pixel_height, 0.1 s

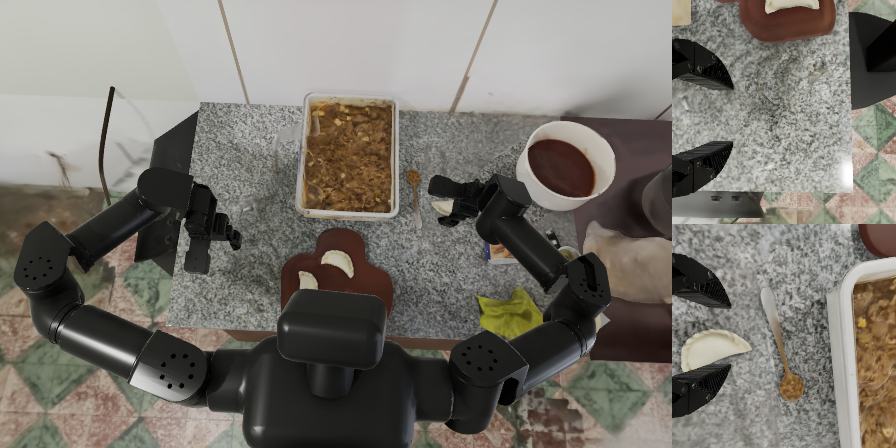R 324 1300 548, -21 94 25, 24 -20 95, 66. L -288 1208 405, -1 100 0, -100 -1 7, 61. Camera 1356, 1 93 36, 100 -1 0

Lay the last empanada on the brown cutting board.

R448205057494485491501 L222244147500500500501
